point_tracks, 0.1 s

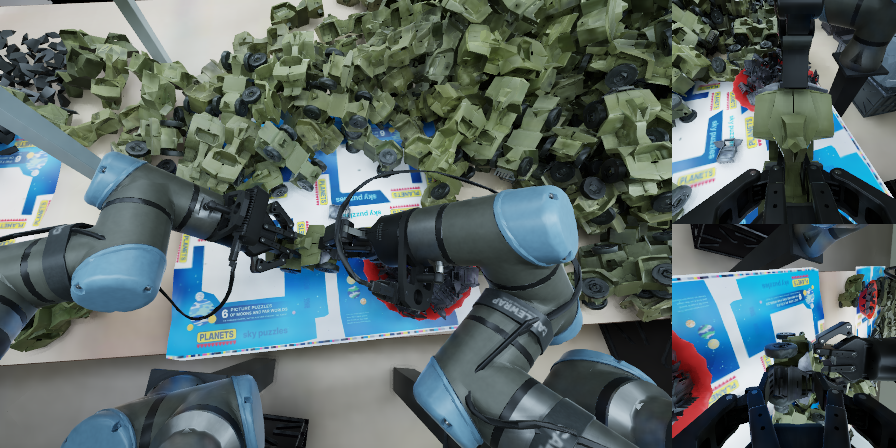R 0 41 502, -65 15 74, -74 -33 -58, 54. L -71 48 559, 70 35 63, -15 93 -34, 19. Camera 683, 0 -34 -94
0: (390.9, 240.5, 0.413)
1: (351.2, 253.6, 0.524)
2: (319.9, 241.5, 0.480)
10: (243.8, 228.2, 0.484)
11: (297.5, 258.8, 0.552)
12: (301.5, 239.4, 0.565)

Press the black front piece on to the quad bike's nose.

0: (391.0, 240.5, 0.413)
1: (344.4, 250.9, 0.513)
2: (327.7, 244.5, 0.490)
10: (243.8, 228.2, 0.484)
11: (298.4, 254.2, 0.555)
12: (300.5, 243.9, 0.562)
